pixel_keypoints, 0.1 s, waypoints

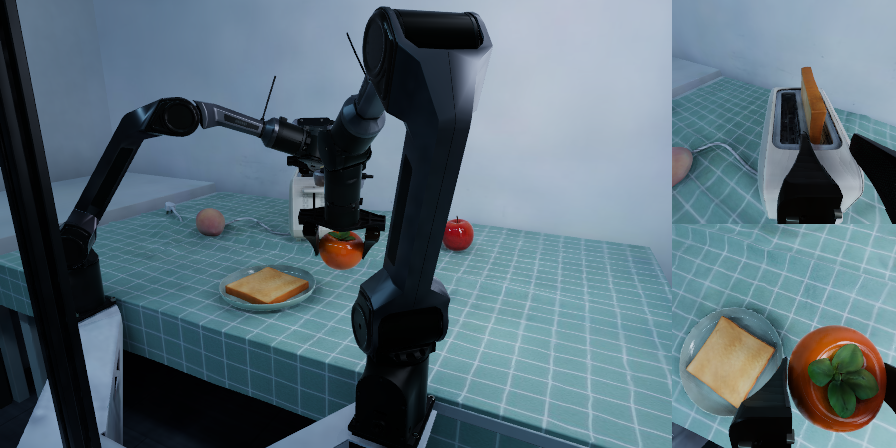R 10 43 785, 0 71 70, 99 8 -8, 77. L -39 -142 1075, -1 4 100, 100 -1 1, 44. Camera 371, 0 -96 -29

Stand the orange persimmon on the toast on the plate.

R473460490450534488500538495 L483398500498413500469414500
